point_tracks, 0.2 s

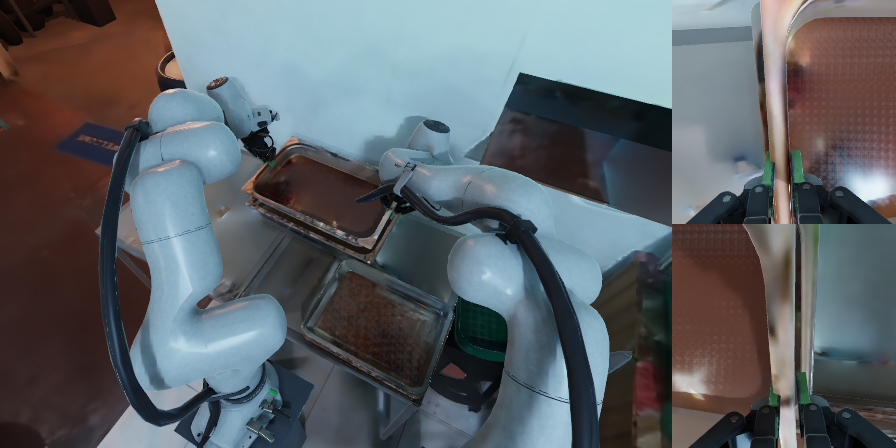R 171 -35 1131, -22 59 78, 86 50 -14, 17. L -239 -219 1275, 27 51 82, 84 29 -46, 17. Camera 1066, 0 -60 -80
0: (403.8, 187.4, 1.038)
1: (384.9, 210.0, 1.134)
2: (395.1, 215.7, 1.129)
10: (253.7, 138.9, 1.176)
11: (273.0, 163.7, 1.266)
12: (265.1, 161.4, 1.283)

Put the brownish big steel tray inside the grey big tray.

0: (405.2, 188.2, 1.047)
1: (388.5, 212.3, 1.140)
2: (394.0, 215.4, 1.138)
10: (255.5, 138.9, 1.177)
11: (271.9, 163.9, 1.270)
12: (267.6, 162.7, 1.279)
